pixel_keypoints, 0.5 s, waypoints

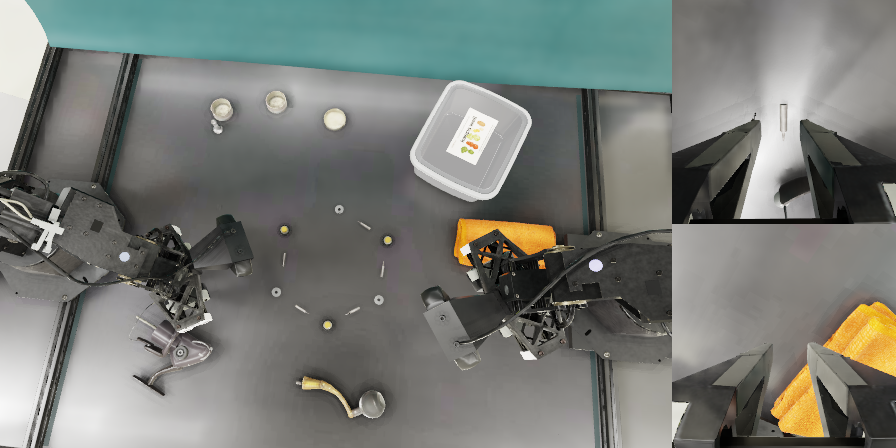R 213 101 595, 1 26 97, -44 -86 24, 19. L -232 99 700, -1 26 97, 40 88 -24, 20. Camera 722, -1 -26 -96

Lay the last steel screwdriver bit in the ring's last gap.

R688593500661630499645588501 L337575531365605527358576525
